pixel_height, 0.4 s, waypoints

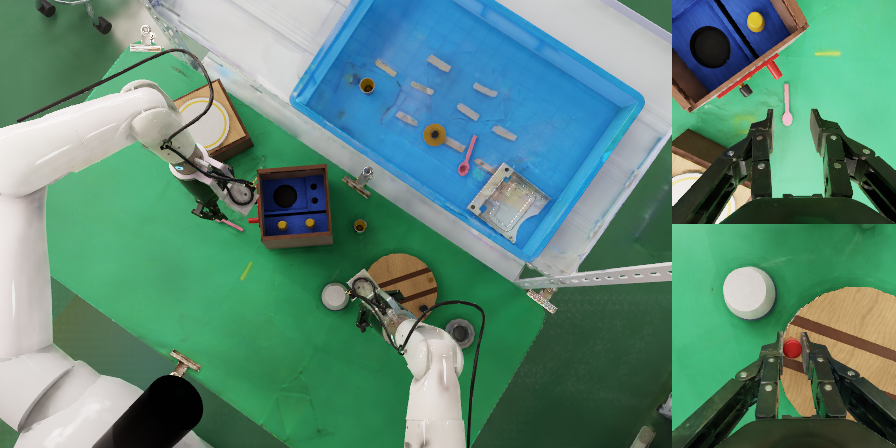R 71 1466 69, -21 94 27, 78 0 62, 16. L -227 1351 255, 13 98 -17, -49 -9 -87, 34. Camera 1539, 0 99 16, 100 0 0

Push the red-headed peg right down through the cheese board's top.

R368300064500500500486 L227208188500500500501
